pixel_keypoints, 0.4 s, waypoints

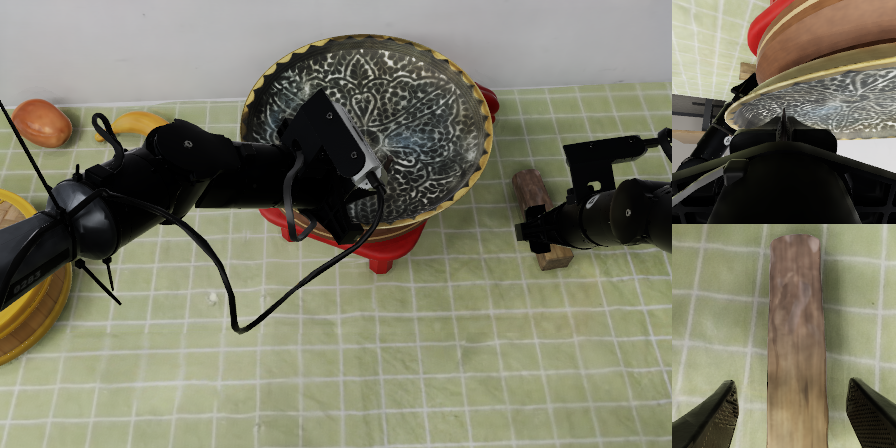R 273 3 766, -7 7 100, 99 -14 8, 59. L 36 -45 624, 75 -1 66, -43 -77 48, 5. Camera 709, -1 -52 -86

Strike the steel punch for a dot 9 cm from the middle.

R753497547687520539735511538 L436448522525442518534463522
